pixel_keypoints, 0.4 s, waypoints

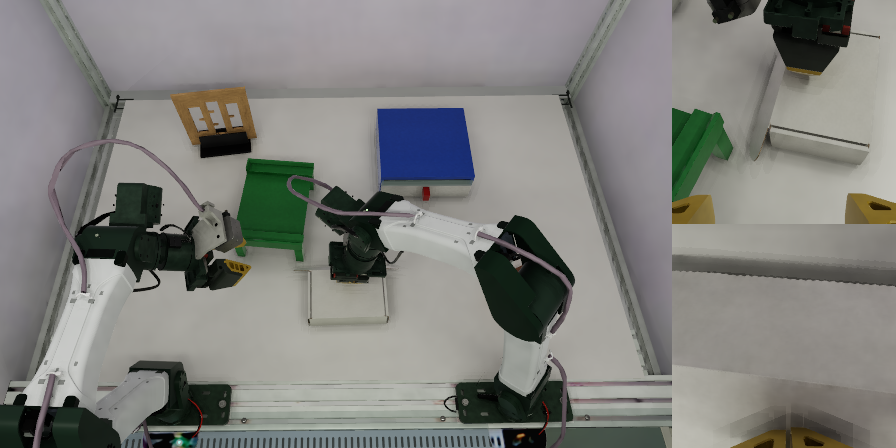R 24 105 977, -18 49 85, 98 6 18, 0. L -158 53 837, 79 9 60, 26 84 -47, 43. Camera 954, -1 -50 -87

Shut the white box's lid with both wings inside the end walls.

R531512503506564492516565494 L334542500409575498402521501
